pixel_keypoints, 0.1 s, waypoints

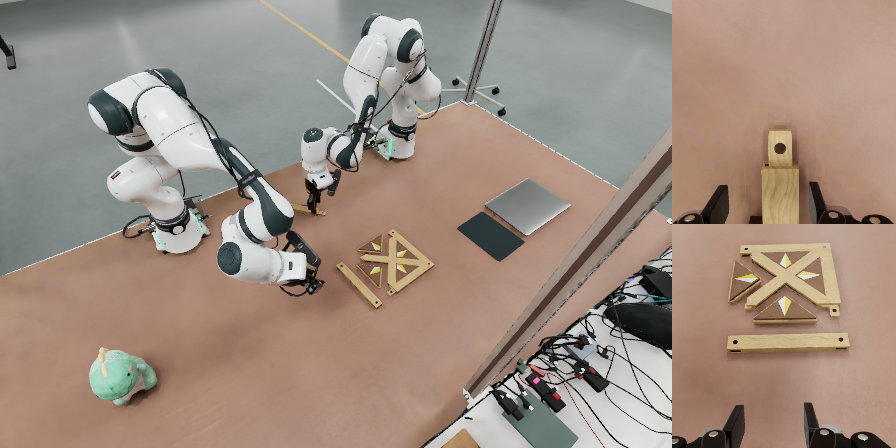R -61 160 1083, 48 24 84, 62 59 -52, 46. L -83 -72 1502, -2 66 75, -24 73 -64, 60. Camera 1104, 1 -67 -75

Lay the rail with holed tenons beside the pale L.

R456573500474571498485590502 L478447504476489504481469503
